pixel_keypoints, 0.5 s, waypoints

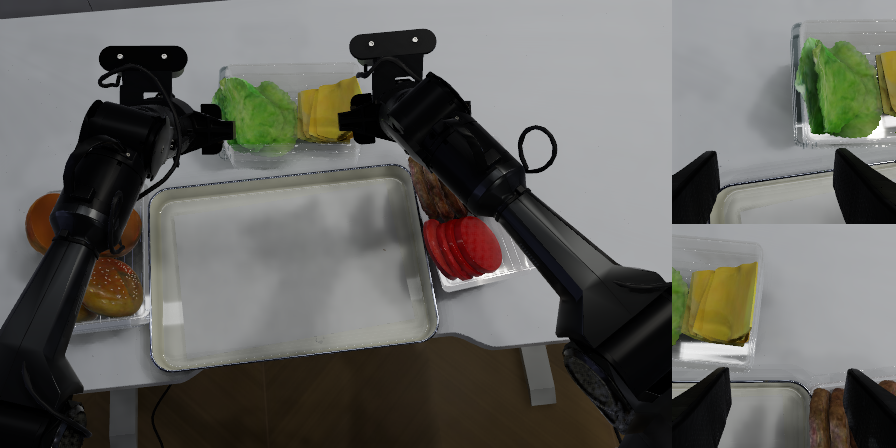R 72 -132 822, -4 -18 98, 99 -10 2, 62. L -183 -117 818, 0 -20 98, 100 0 0, 63. Camera 887, 0 -38 -92

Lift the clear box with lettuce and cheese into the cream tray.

R526314544493317540554314537 L354312547404315542342316541
